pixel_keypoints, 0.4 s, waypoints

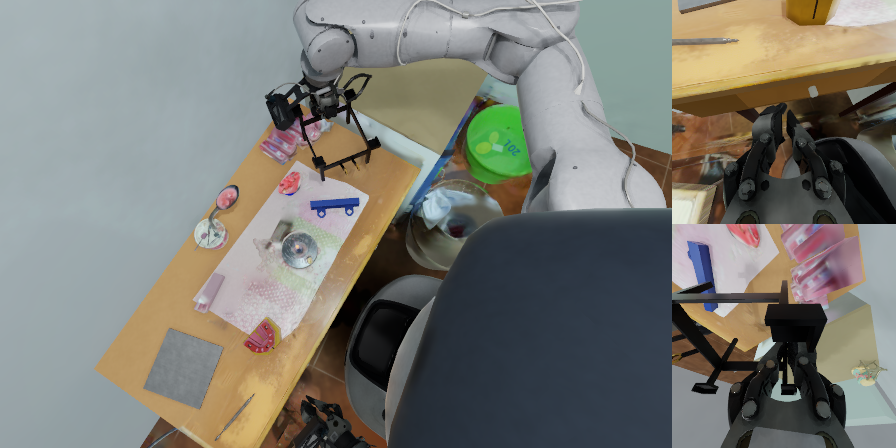R -26 -251 812, -2 25 97, -39 -89 22, 4. L -64 416 830, -66 -45 60, 66 -73 18, 0. Camera 972, 0 -24 -97

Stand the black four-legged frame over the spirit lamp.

R457355459466400466460394463 L507826500476758500470769500
